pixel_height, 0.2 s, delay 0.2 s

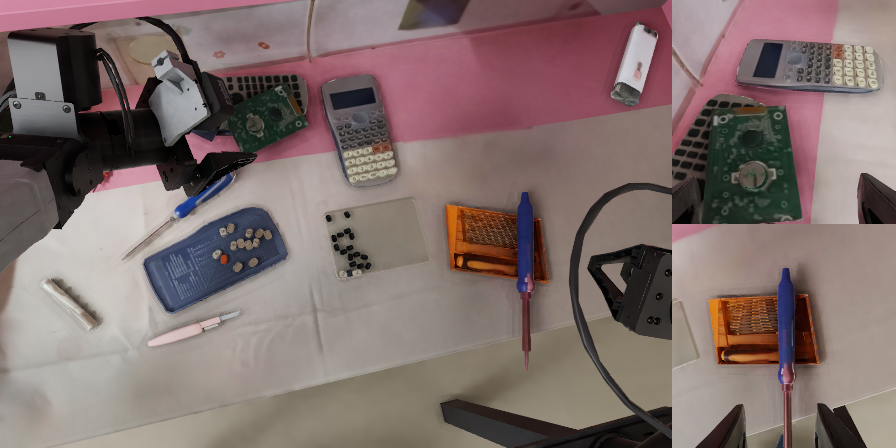R 311 412 79, -8 88 47, 98 15 -12, 34. L -68 506 254, 78 49 39, 41 7 -91, 76. Camera 582, 10 96 27, 99 -10 0

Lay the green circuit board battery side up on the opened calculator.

R618268172500500500501 L232123087503500500499
